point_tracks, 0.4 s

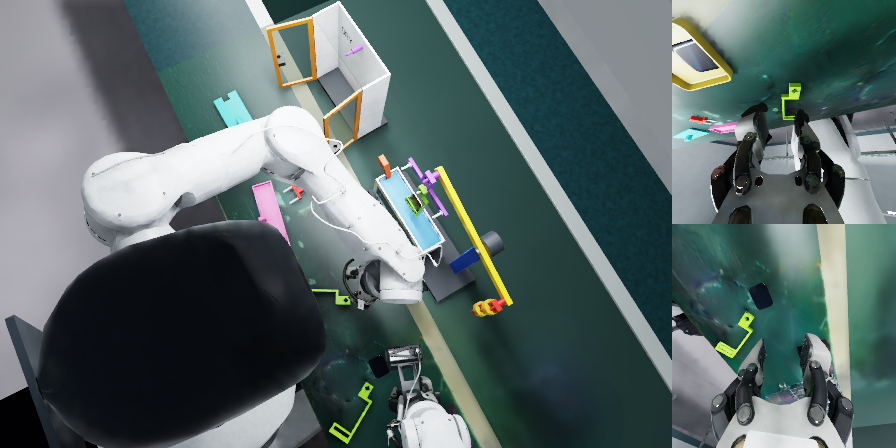R 155 352 1053, -3 -2 100, 99 -13 3, 50. L 42 146 1135, -31 22 93, -2 97 -23, 34. Camera 1213, 0 -23 -97
0: (420.5, 412.7, 0.933)
1: (393.0, 392.3, 1.052)
2: (425.3, 387.7, 1.054)
10: (374.1, 282.0, 1.024)
11: (354.2, 299.7, 1.129)
12: (354.4, 275.9, 1.141)

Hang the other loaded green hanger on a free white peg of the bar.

0: (420.5, 412.7, 0.933)
1: (393.1, 392.3, 1.052)
2: (425.2, 387.7, 1.054)
10: (375.3, 289.0, 1.043)
11: (350.9, 305.4, 1.145)
12: (351.2, 281.1, 1.157)
